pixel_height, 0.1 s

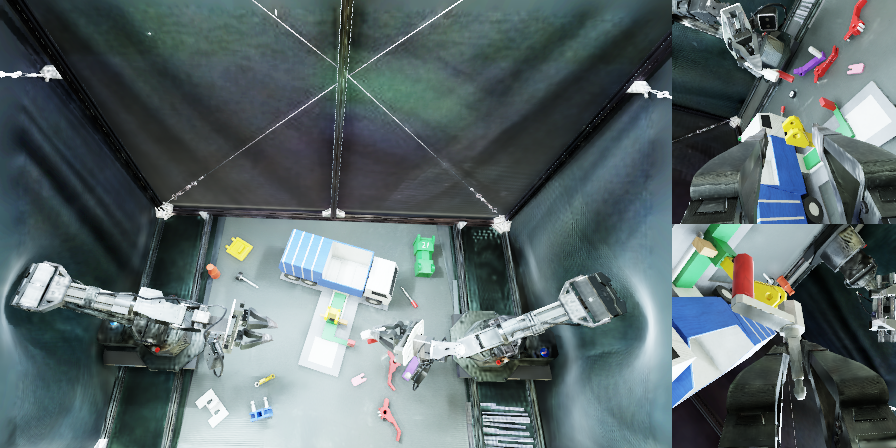R 137 1051 209, -85 45 26, -51 -60 -62, 8. L -127 1005 198, 95 28 -14, -31 80 -52, 36. Camera 1257, 3 90 44, 100 -3 0

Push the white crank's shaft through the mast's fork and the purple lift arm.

R371335219492510515492 L276334254520506491501
